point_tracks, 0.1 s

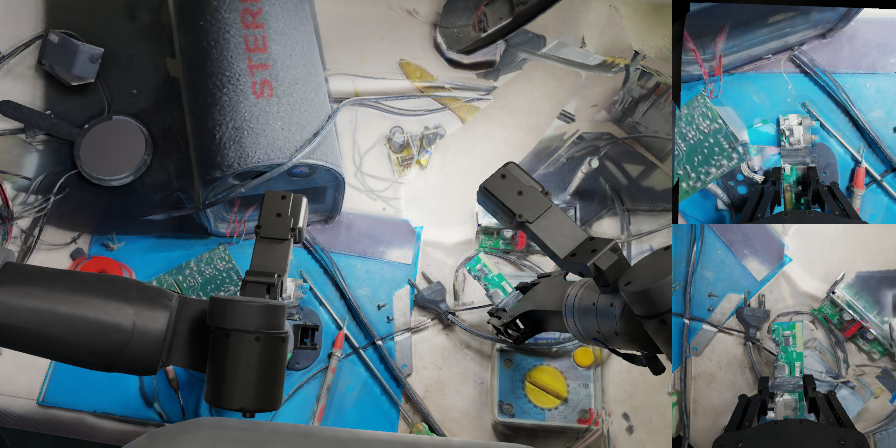R 177 80 762, -24 8 97, 76 -61 24, 32. L -59 110 808, 4 6 100, 99 11 -5, 25. Camera 814, 0 -36 -93
0: (578.1, 306.6, 0.646)
1: (494.0, 320.3, 0.756)
2: (530.6, 287.4, 0.768)
10: (264.9, 337.9, 0.688)
11: (301.3, 330.2, 0.807)
12: (259.7, 325.2, 0.809)

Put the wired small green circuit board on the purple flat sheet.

0: (577.9, 306.9, 0.646)
1: (505.2, 310.3, 0.760)
2: (519.2, 297.7, 0.764)
10: (263.7, 335.9, 0.678)
11: (288.9, 327.3, 0.798)
12: (270.0, 325.0, 0.799)
